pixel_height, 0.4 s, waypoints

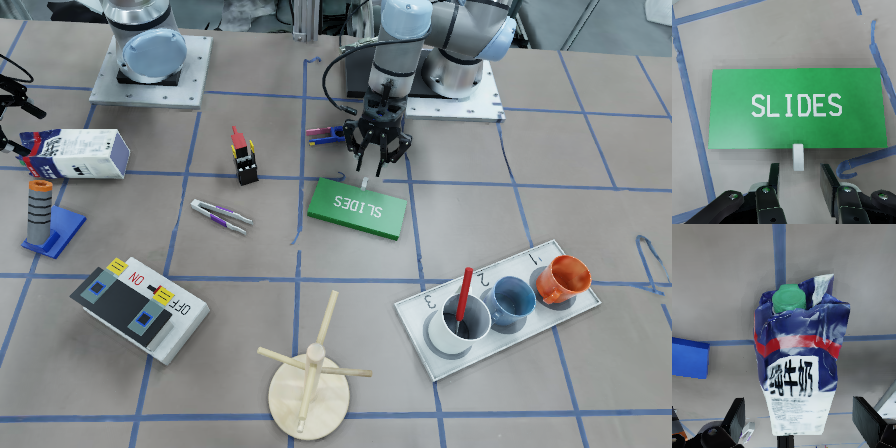R -519 676 569, 59 80 2, 0 -3 100, 88. L 125 706 555, -7 96 -27, -96 0 27, 37. Camera 772, 7 86 51, 100 -8 0

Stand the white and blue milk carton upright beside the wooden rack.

R067151049502500498500 L369167066500500500499
